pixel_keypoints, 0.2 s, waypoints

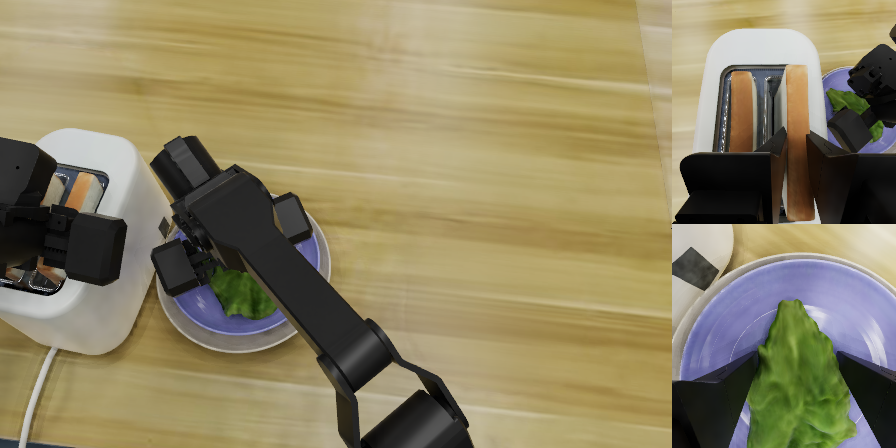R -132 38 766, -13 18 97, 90 -39 19, 71. L -282 4 612, 12 -7 99, 97 20 -11, 11. Camera 728, 0 -45 -89

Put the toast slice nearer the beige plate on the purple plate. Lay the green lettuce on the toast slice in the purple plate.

R396518493369560495431521494 L150516484244504488219497487
